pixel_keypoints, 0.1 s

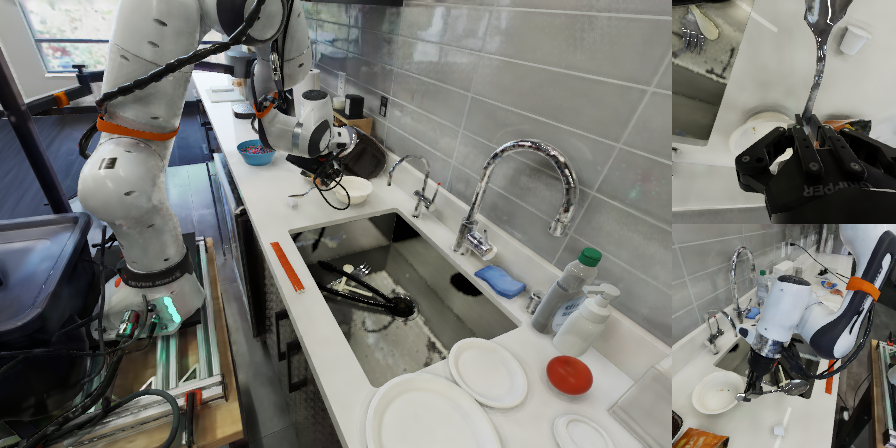R -37 -144 1137, 5 56 82, -79 -48 38, 19. Camera 787, 5 -82 -57

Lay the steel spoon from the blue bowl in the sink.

R487407465493447470488444464
